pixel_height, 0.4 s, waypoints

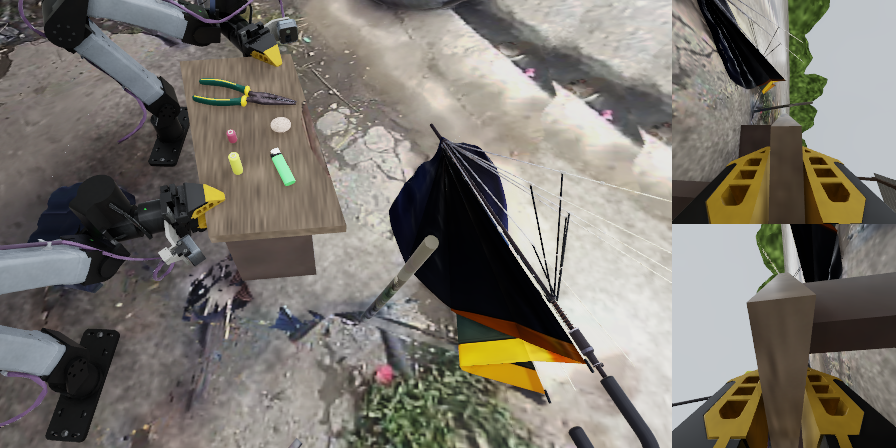R -230 629 441, 97 1 25, -4 100 9, 22. L -147 604 765, 65 9 -75, 4 -100 -9, 22. Camera 843, -4 85 53, 100 4 0

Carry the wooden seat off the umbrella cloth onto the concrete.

R223210192499500502478 L280076214500500503478
